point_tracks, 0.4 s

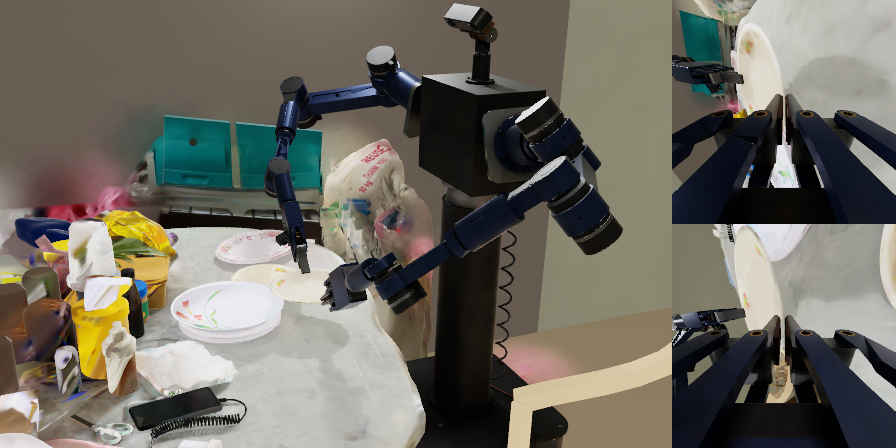R -77 111 1912, 23 80 -55, -8 58 81, 3. L -20 170 1744, -32 29 90, 23 95 -22, 2. Camera 851, 0 -94 -34
0: (294.7, 229.7, 1.978)
1: (304.9, 266.5, 1.903)
2: (304.5, 271.6, 1.922)
10: (344.7, 288.6, 1.636)
11: (328.3, 305.0, 1.742)
12: (326.0, 295.3, 1.747)

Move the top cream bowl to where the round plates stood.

0: (296.2, 233.5, 1.955)
1: (306.5, 271.0, 1.880)
2: (306.0, 275.5, 1.896)
10: (345.4, 292.2, 1.612)
11: (329.1, 309.5, 1.717)
12: (327.0, 300.8, 1.722)
